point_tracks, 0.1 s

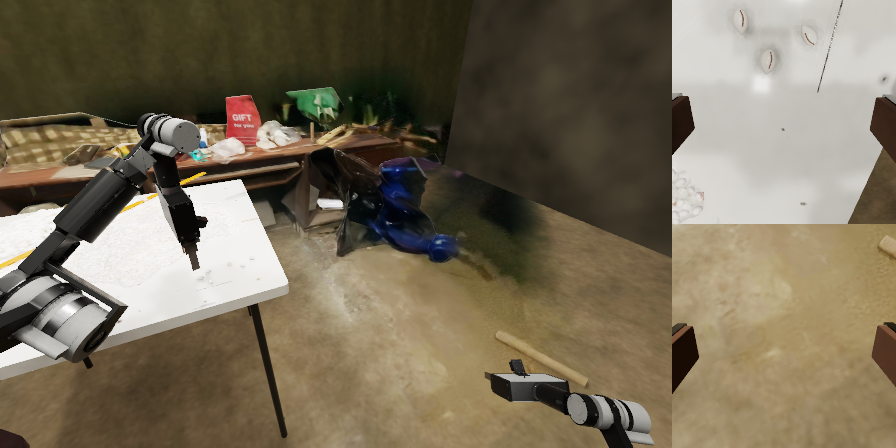R 465 423 893, -1 24 97, 100 0 1, 74. L -340 75 747, 0 87 50, 59 40 -70, 74. Base. Camera 517, 0 -87 -49
0: (528.1, 386.5, 0.777)
1: (485.7, 375.7, 0.893)
2: (519.1, 375.6, 0.894)
10: (177.4, 210.2, 0.687)
11: (195.9, 265.8, 0.714)
12: (185.1, 246.9, 0.780)
base: (0.000, 0.000, 0.000)

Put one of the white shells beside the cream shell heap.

base: (0.010, -0.001, -0.017)
